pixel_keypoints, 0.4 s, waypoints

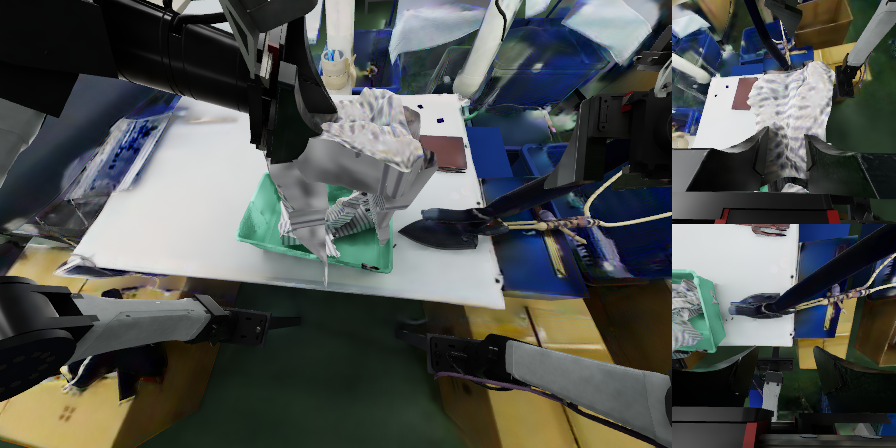R 377 -66 307, 11 -3 99, 99 5 -11, 87. L -3 -114 251, 94 12 32, -5 97 -24, 43. Camera 567, -6 -42 -91

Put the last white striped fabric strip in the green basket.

R878398499 L423348616515403607517378560
